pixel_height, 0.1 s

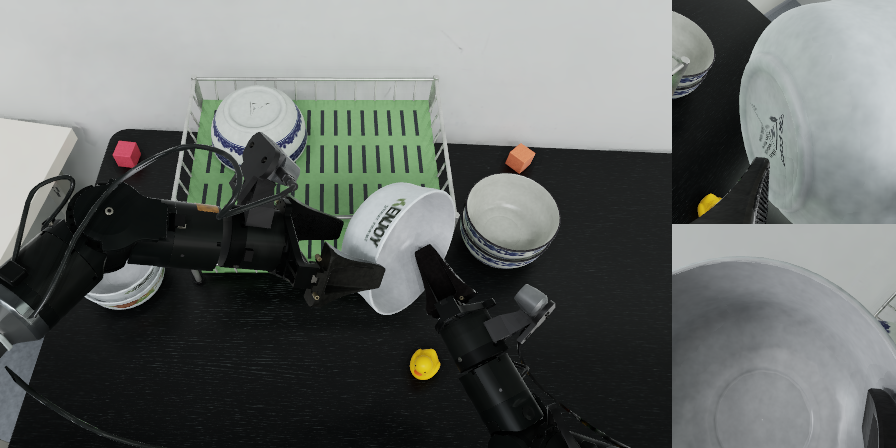R 114 559 294, -41 -13 90, 36 88 29, 7. L 19 479 263, 90 41 12, 34 -52 -78, 100. Camera 859, 1 85 52, 100 -1 0

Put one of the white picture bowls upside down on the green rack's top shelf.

R430260300500500500493 L355248379501500500499
